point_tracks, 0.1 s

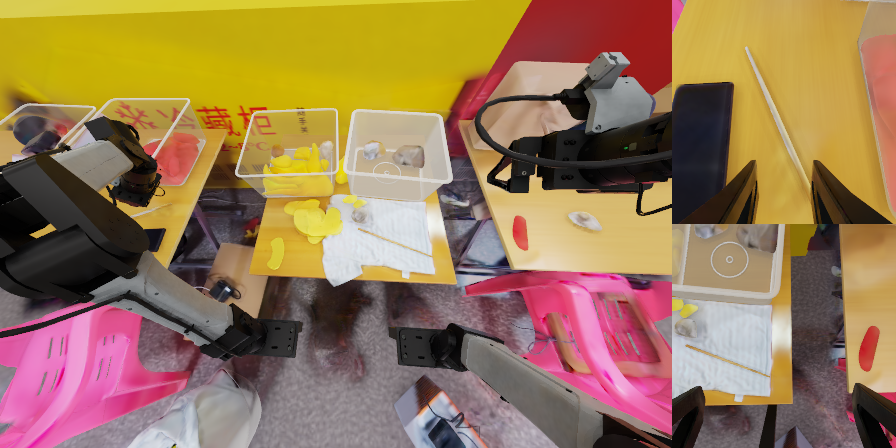R 301 -75 294, 6 -5 100, 100 2 -6, 98. L -567 -74 534, -71 32 63, 1 -89 46, 37. Camera 509, -4 -44 -90
0: (652.4, 149.8, 0.174)
1: (488.8, 176.1, 0.298)
2: (569.1, 176.2, 0.290)
10: (138.4, 178.2, 0.458)
11: (141.0, 190.0, 0.547)
12: (131.2, 206.5, 0.521)

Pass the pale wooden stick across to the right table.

10: (139.9, 175.3, 0.464)
11: (139.3, 188.0, 0.548)
12: (130.5, 204.2, 0.523)
